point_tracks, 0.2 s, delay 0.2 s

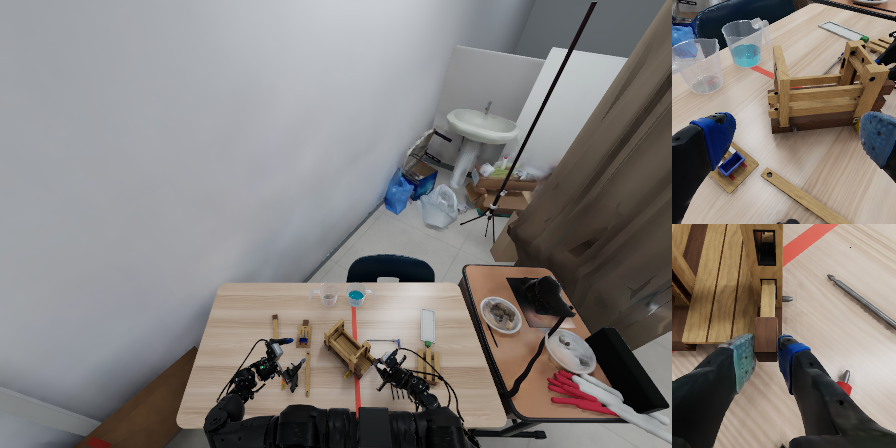R 159 545 1113, -60 -6 80, 71 -50 50, 13. L -137 450 1012, 79 -26 56, 59 58 -57, 79. Camera 1221, 1 -71 -71
0: (400.2, 377.4, 1.018)
1: (373.8, 365.5, 1.105)
2: (379.1, 359.3, 1.122)
10: (266.7, 367.9, 0.945)
11: (305.0, 361.6, 0.984)
12: (290.9, 338.7, 1.040)

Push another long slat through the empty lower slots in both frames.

0: (397.5, 374.9, 1.024)
1: (372.4, 362.1, 1.115)
2: (375.7, 358.4, 1.125)
10: (266.7, 367.9, 0.945)
11: (305.1, 361.7, 0.984)
12: (290.9, 338.6, 1.040)
